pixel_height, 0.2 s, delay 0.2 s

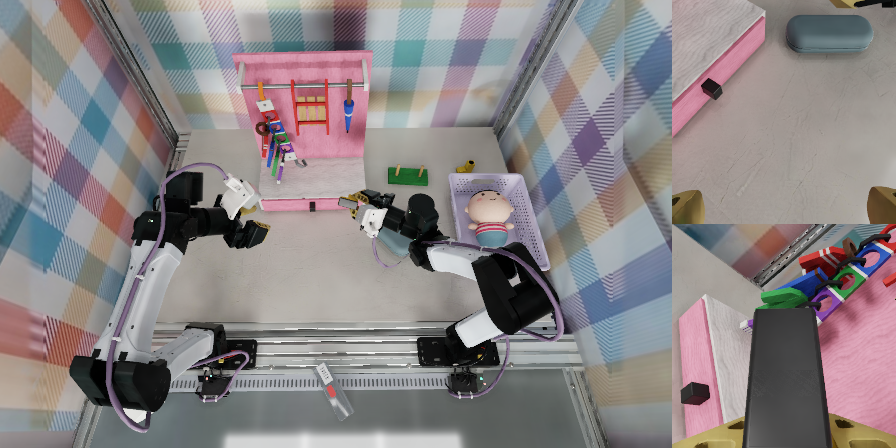R 42 751 495, -86 8 51, 28 -77 58, 22. L -179 688 407, 67 62 41, 58 -10 -81, 64. Camera 954, 0 87 50, 100 1 0

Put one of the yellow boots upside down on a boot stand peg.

R371194186479513511478 L239209282521475491501
